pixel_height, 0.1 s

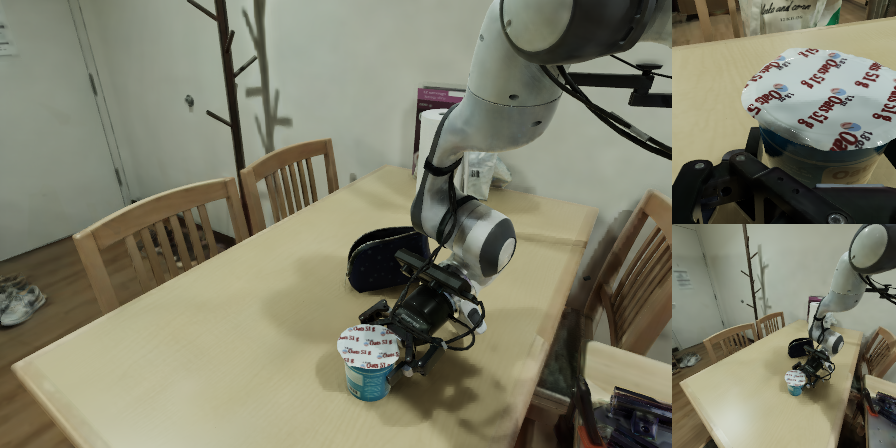R 44 497 474, -76 32 -57, -60 3 80, 87. Camera 538, -1 46 89, 100 2 0

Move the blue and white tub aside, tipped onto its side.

R366374032505499499500
